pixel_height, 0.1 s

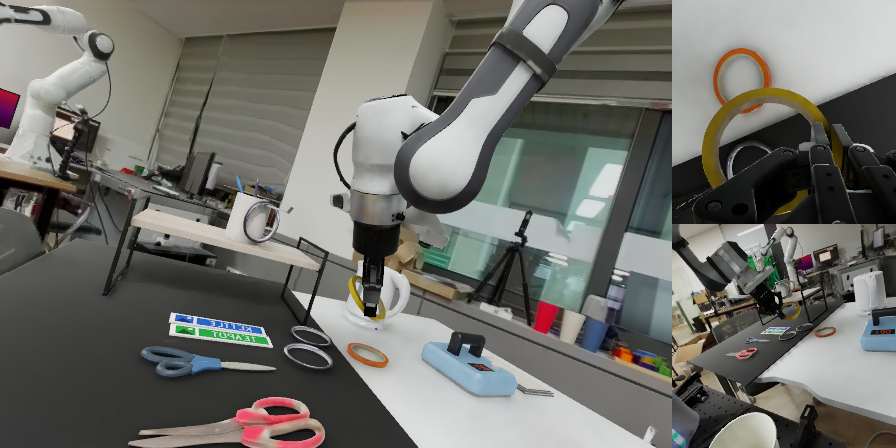R 104 124 583, 26 90 35, -2 37 -93, 11. Camera 264, 0 0 100, 95 -30 0

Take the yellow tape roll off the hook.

R382321123490503484489
